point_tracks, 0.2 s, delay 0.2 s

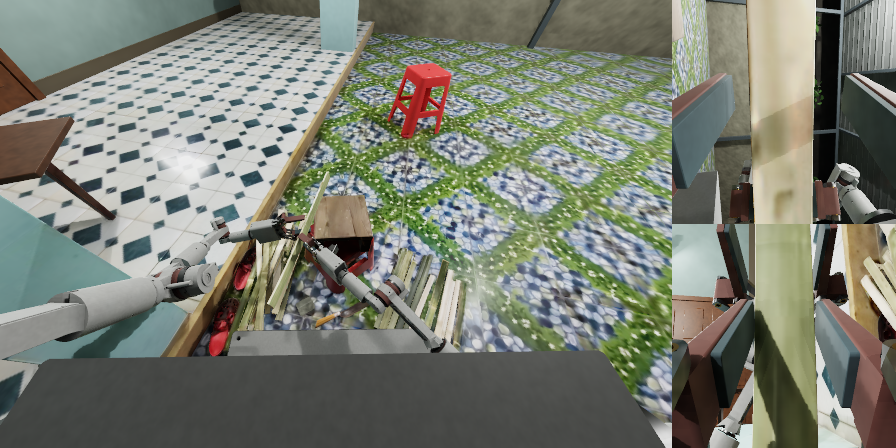R -104 56 754, -64 -44 63, 23 67 71, 34. L -106 1 800, 97 -18 -17, -24 -64 -73, 59. Base. Camera 1095, 2 -61 -79
0: (326.8, 260.8, 0.679)
1: (301.7, 235.8, 0.735)
2: (307.1, 245.9, 0.773)
10: (274.1, 230.1, 0.820)
11: (301.8, 216.6, 0.772)
12: (309.4, 231.2, 0.829)
base: (0.000, 0.000, 0.000)

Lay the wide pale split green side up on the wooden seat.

0: (326.9, 261.2, 0.681)
1: (302.8, 238.0, 0.743)
2: (306.4, 244.7, 0.769)
10: (273.4, 229.9, 0.821)
11: (301.2, 216.4, 0.772)
12: (308.8, 231.0, 0.830)
base: (0.000, 0.000, 0.001)
